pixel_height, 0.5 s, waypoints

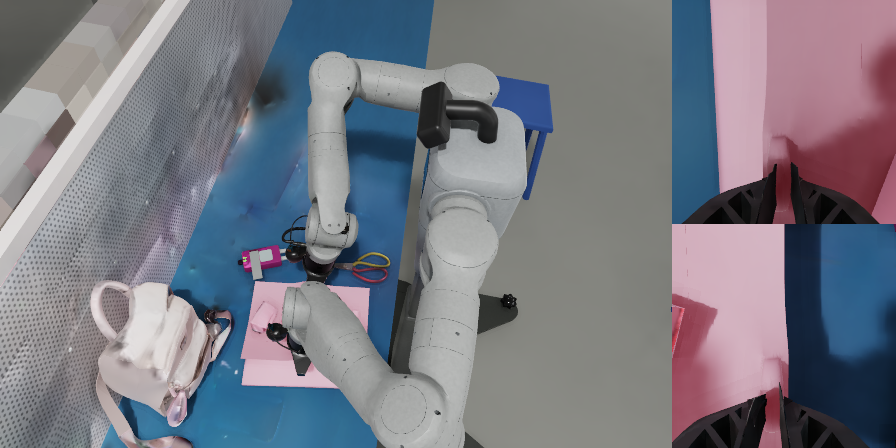R -63 1086 588, -20 98 2, 7 -1 100, 9. L -80 1087 396, -12 99 1, 5 0 100, 9. Camera 1174, 0 82 58, 100 0 0

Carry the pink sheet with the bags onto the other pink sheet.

R309295069500498500491 L301370068500498500491
